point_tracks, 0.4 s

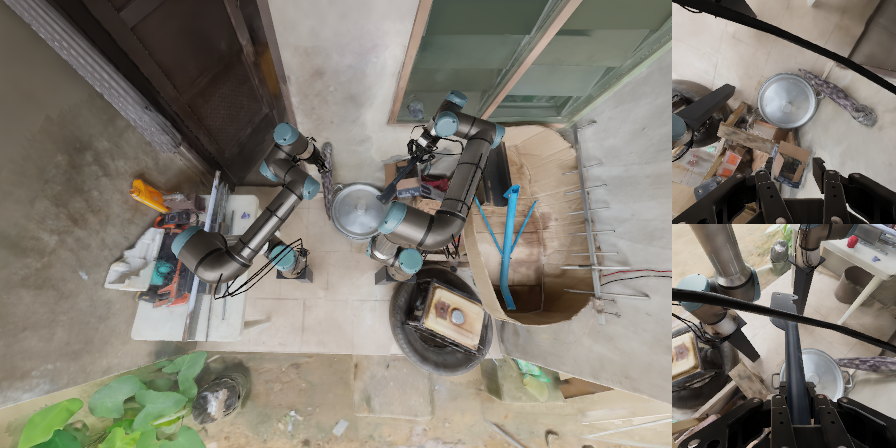R 352 -281 1104, -27 54 79, -69 -68 24, 25. L -48 -260 1072, 40 13 91, -39 -87 29, 50. Camera 1351, -1 -32 -95
0: (427.3, 141.7, 1.009)
1: (416.1, 166.1, 1.099)
2: (408.7, 160.0, 1.109)
10: (312.1, 155.5, 0.963)
11: (322.3, 159.6, 1.082)
12: (328.2, 172.1, 1.061)

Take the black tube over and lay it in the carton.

0: (467.9, 144.1, 0.988)
1: (453.0, 168.0, 1.079)
2: (448.9, 165.8, 1.083)
10: (311.9, 155.3, 0.961)
11: (322.2, 159.5, 1.080)
12: (328.1, 172.0, 1.060)
